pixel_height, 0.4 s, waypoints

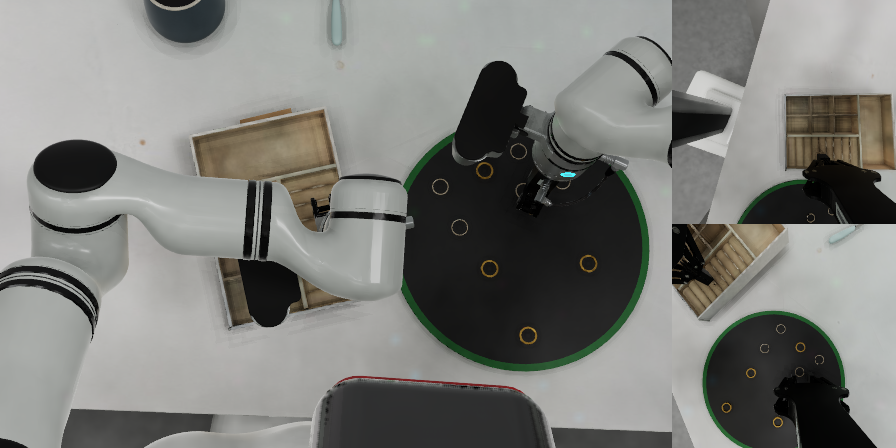R 219 1044 253, 1 100 0, 44 0 90, 25. L -6 1015 186, -3 99 14, -22 -14 97, 1. Camera 1067, 0 98 20, 100 0 0

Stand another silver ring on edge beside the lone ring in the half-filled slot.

R531190020501500501499 L330240052500500500499
